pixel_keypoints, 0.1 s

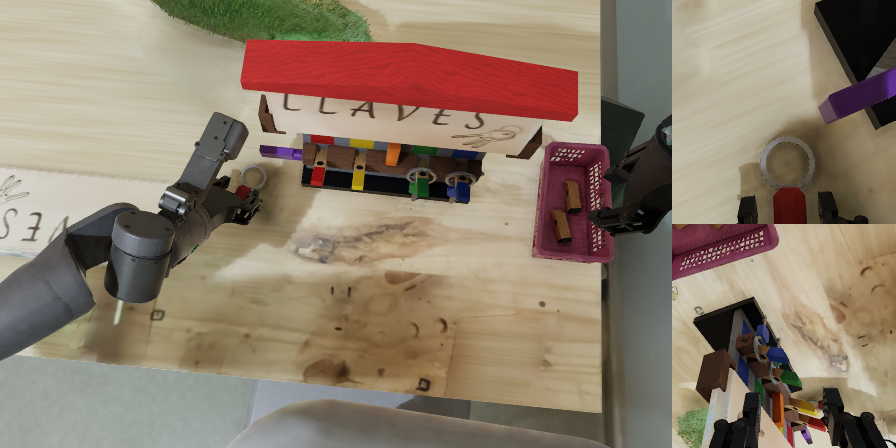R 260 -26 583, -21 17 96, -44 86 -25, 40. L -135 -47 853, 26 -32 91, 90 42 -11, 39. Camera 841, 0 -27 -96

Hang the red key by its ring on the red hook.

R865409500784417501761503499 L364494511425469509386441510
